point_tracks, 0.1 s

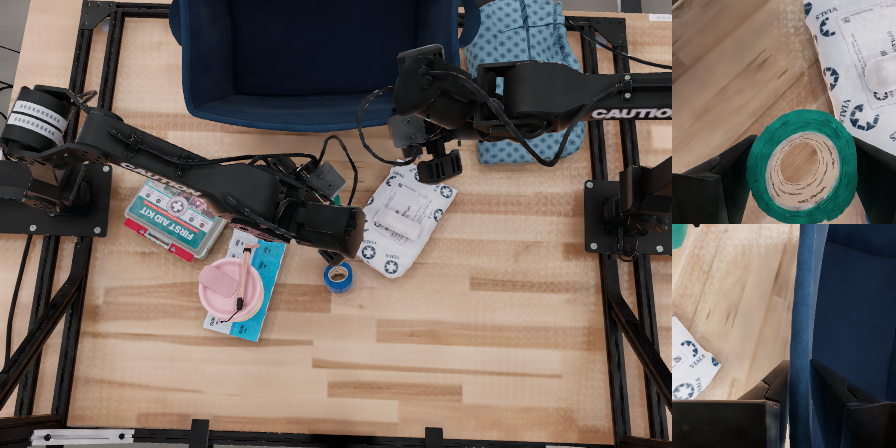R 94 -156 881, -48 -17 86, -21 -93 -30, 11. L -14 -30 956, 38 -14 91, 67 72 -17, 50. Camera 1002, 0 -27 -96
0: (455.8, 116.4, 0.777)
1: (403.7, 125.7, 0.885)
2: (399.8, 104.4, 0.876)
10: (292.4, 214.3, 0.847)
11: (341.9, 220.8, 0.950)
12: (311.9, 188.8, 0.962)

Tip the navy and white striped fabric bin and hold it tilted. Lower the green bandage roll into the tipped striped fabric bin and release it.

0: (455.7, 116.4, 0.777)
1: (403.0, 121.9, 0.884)
2: (400.5, 108.2, 0.878)
10: (284.1, 212.7, 0.803)
11: (327.8, 210.3, 0.910)
12: (314.7, 196.5, 0.915)
